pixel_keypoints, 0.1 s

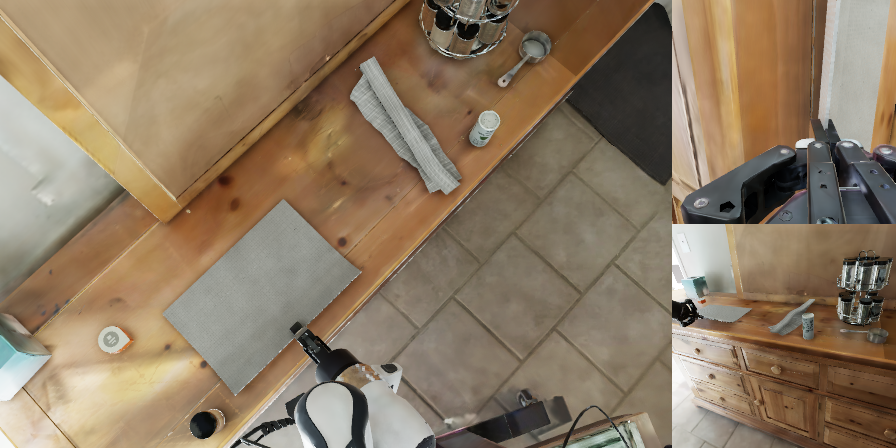R -69 194 1110, -56 -40 73, -42 -62 -66, 3. Camera 1160, 0 -24 -97

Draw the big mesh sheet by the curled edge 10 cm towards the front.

R499715500464662499461655502
